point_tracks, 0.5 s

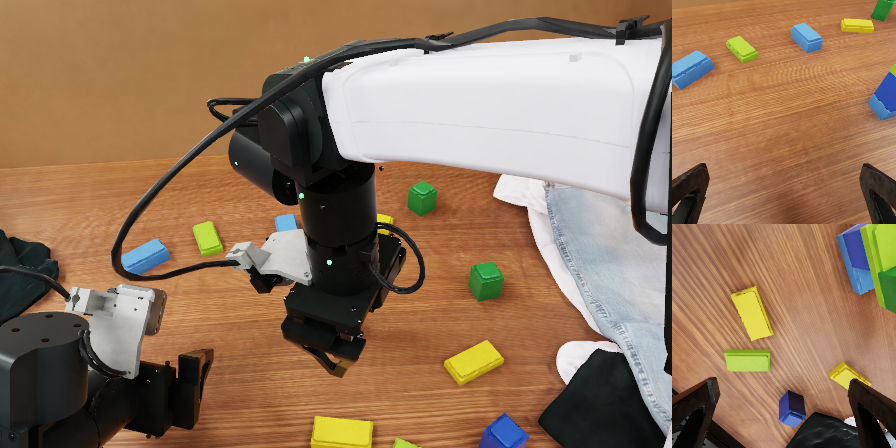R 15 103 499, 9 74 67, 41 -64 65, 70. L -178 134 558, 24 -20 95, 97 13 -22, 91. Camera 543, -3 -75 -66
0: (342.3, 241.8, 0.419)
1: (332.6, 373.2, 0.470)
2: (370.2, 298.9, 0.529)
10: (88.0, 413.7, 0.444)
11: (214.8, 361.5, 0.546)
12: (119.8, 342.5, 0.570)

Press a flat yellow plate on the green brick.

0: (342.6, 325.3, 0.447)
1: (348.5, 449.6, 0.488)
2: (357.0, 367.0, 0.557)
10: (83.1, 400.5, 0.436)
11: (217.5, 348.0, 0.532)
12: (123.6, 321.5, 0.561)
